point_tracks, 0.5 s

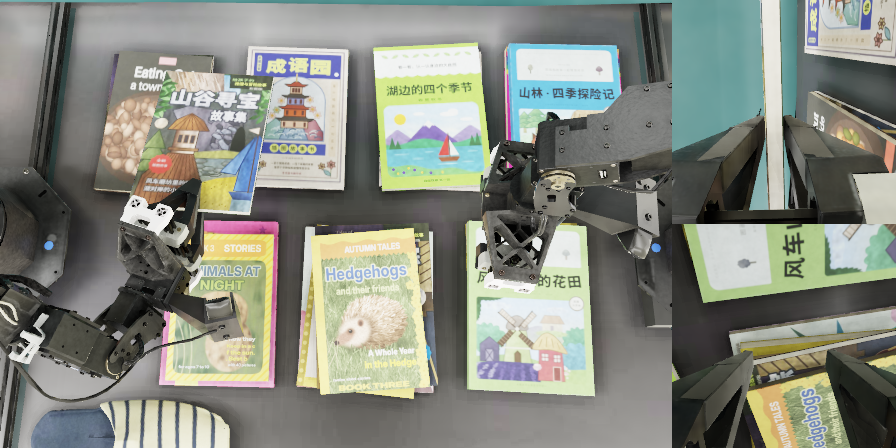R 177 22 692, -1 37 93, -14 92 -37, 40. L -164 -35 715, 35 -81 46, 2 50 86, 9. Camera 809, -2 -25 -97
0: (524.4, 199.7, 0.581)
1: (494.1, 218.8, 0.704)
2: (491.9, 268.4, 0.681)
10: (143.9, 282.4, 0.660)
11: (198.0, 200.8, 0.728)
12: (192.5, 187.4, 0.703)

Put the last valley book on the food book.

0: (538.9, 192.2, 0.585)
1: (506.8, 212.5, 0.707)
2: (504.3, 261.2, 0.685)
10: (101.4, 236.8, 0.685)
11: (153.1, 160.4, 0.753)
12: (148.6, 150.2, 0.736)
